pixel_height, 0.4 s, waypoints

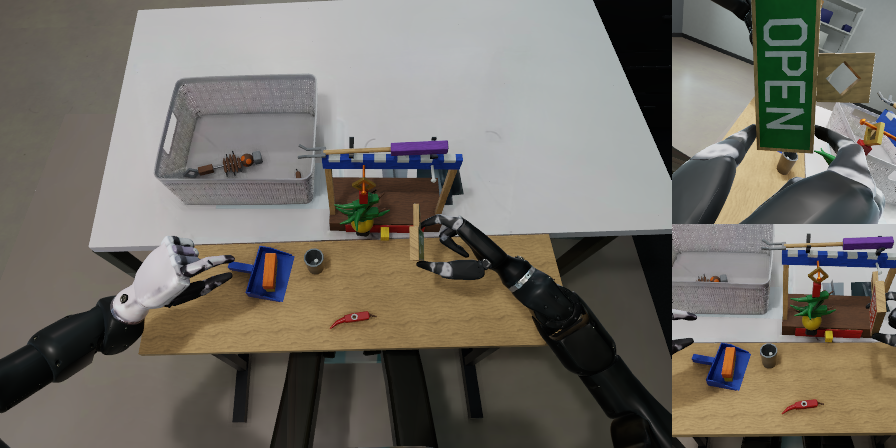R 105 632 277, -99 5 -10, -11 -34 93, 45, tips 2 83 169, 2 145 186, -10 96 122, -27 101 119, -48 106 117. L -193 612 240, 89 32 31, 28 -94 17, 44, tips -5 95 166, -3 156 173, 7 109 114, 24 112 115, 42 111 114. Camera 862, -4 89 45, 100 4 0

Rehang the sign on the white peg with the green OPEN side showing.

R430238219528533476455t500500500r500500500 L228268250500500500504t500500500i500500500
